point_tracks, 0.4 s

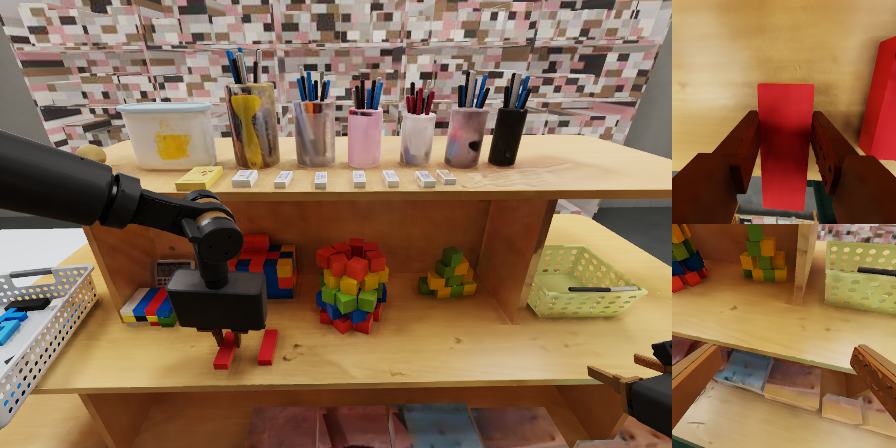R 385 193 429, -21 3 98, 97 -11 21, 72. L -192 209 575, -6 82 57, 100 6 3, 23. Base. Camera 482, -1 -89 -45
0: (756.0, 418.5, 0.312)
1: (595.1, 375.4, 0.420)
2: (648.8, 361.1, 0.439)
10: (219.5, 293.6, 0.507)
11: (241.3, 340.7, 0.576)
12: (216.9, 339.5, 0.575)
base: (0.000, 0.000, 0.000)

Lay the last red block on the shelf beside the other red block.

0: (755.6, 418.5, 0.312)
1: (594.9, 375.3, 0.420)
2: (648.7, 361.0, 0.439)
10: (235.3, 287.6, 0.531)
11: (253.1, 333.2, 0.600)
12: (232.5, 332.2, 0.599)
